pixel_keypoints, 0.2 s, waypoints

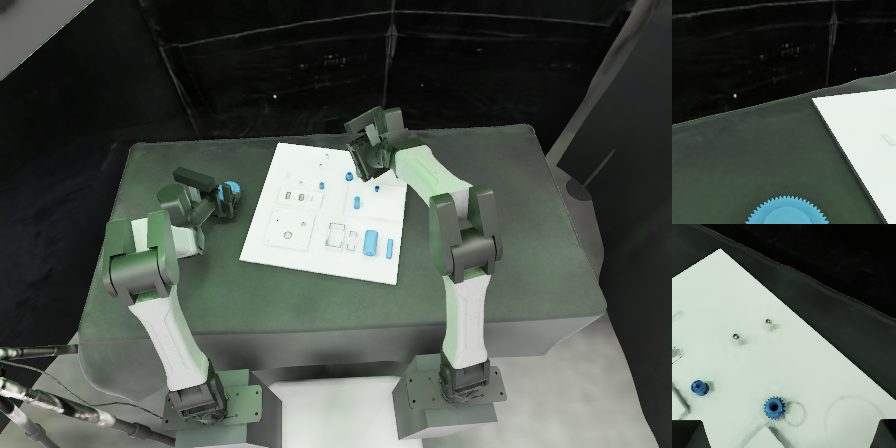R 73 -134 1028, -41 -12 90, 80 -51 30, 33. L -290 -83 1061, 35 -66 66, 93 31 -19, 59. Camera 889, -2 -51 -86

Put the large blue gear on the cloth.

R554424505523429507537416504 L367503512404465513381454512
